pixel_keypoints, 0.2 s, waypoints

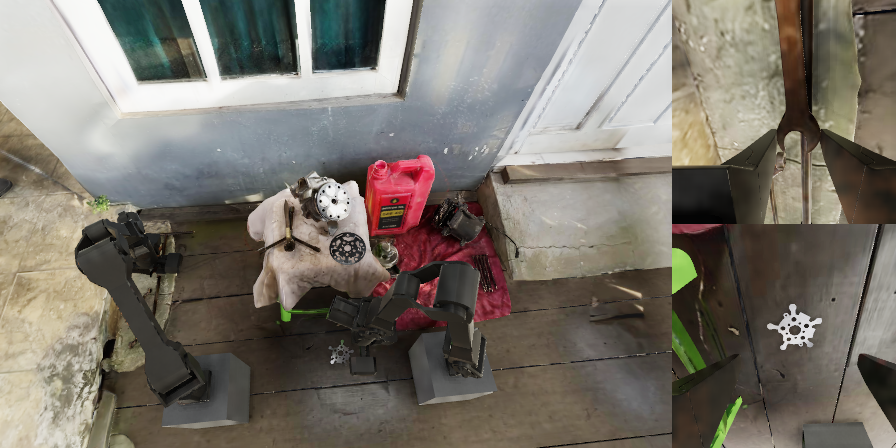R 46 317 935, -21 53 82, 4 85 -53, 85. L -579 155 1112, -18 55 81, 98 6 18, 27. Camera 762, -2 -52 -85

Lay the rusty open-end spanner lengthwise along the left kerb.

R529658500516645502518709498 L302550512318577510307576512
